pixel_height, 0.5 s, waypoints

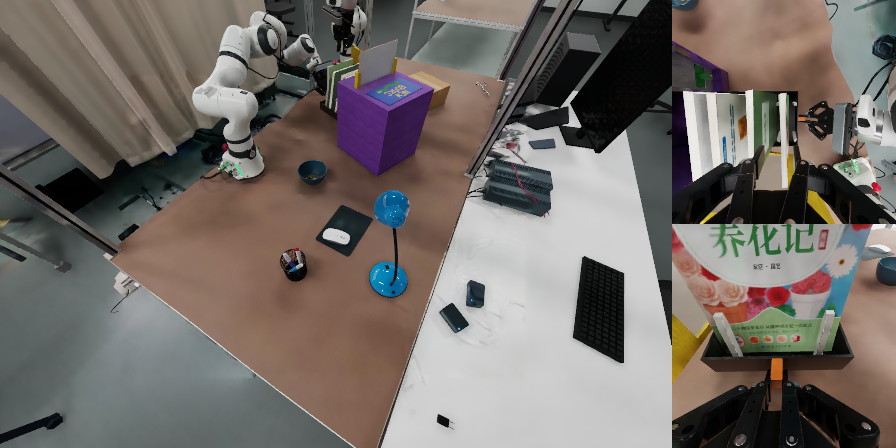R -40 759 1506, 44 71 -55, -78 0 -62, 15. L 24 480 1422, -11 99 7, -62 -13 77, 41. Camera 861, -1 81 59, 100 1 0

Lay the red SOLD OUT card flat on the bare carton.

R335101101500500500485 L355040450471494527499
